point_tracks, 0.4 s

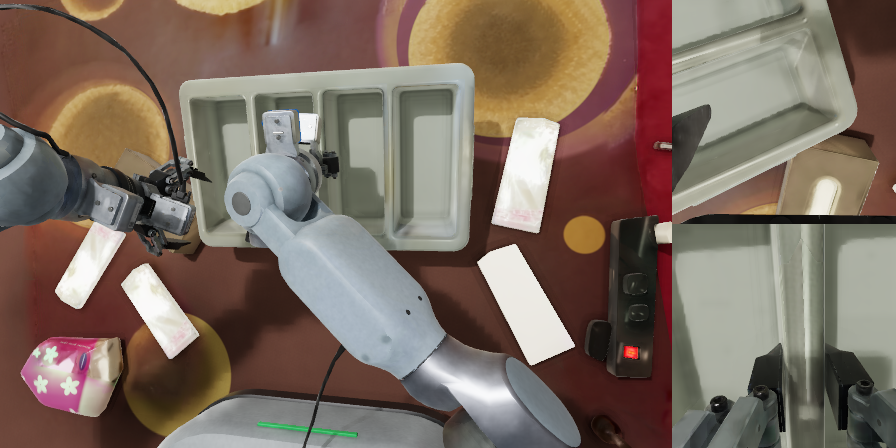R -21 -122 787, 20 -29 94, 98 1 -21, 21. L -218 -19 708, 36 9 93, -34 94 4, 101. Camera 901, -23 -9 -97
0: (307.0, 167.4, 0.675)
1: (313.3, 156.4, 0.791)
2: (335.7, 155.8, 0.783)
10: (143.7, 202.0, 0.596)
11: (188.3, 247.4, 0.710)
12: (212.8, 176.5, 0.706)

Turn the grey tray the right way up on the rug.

0: (316.7, 161.1, 0.712)
1: (328.7, 171.6, 0.831)
2: (339.0, 171.3, 0.827)
10: (133.6, 269.6, 0.652)
11: (167.5, 296.7, 0.772)
12: (199.0, 236.7, 0.762)
